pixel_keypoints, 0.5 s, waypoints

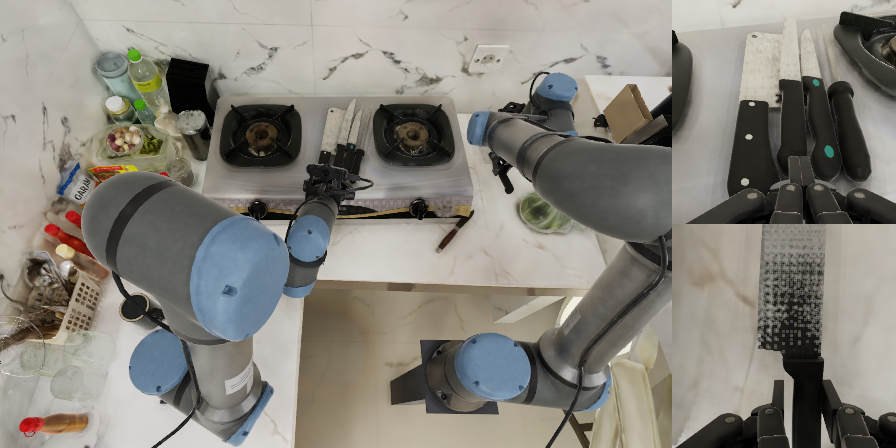R 479 -157 1083, -2 45 89, 97 -21 12, 26. L -5 -117 949, 16 -49 86, 98 18 -7, 1. Camera 941, 2 -46 -89

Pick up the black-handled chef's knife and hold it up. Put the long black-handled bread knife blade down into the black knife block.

R682380500660421502667418499 L490463511510437509487431512
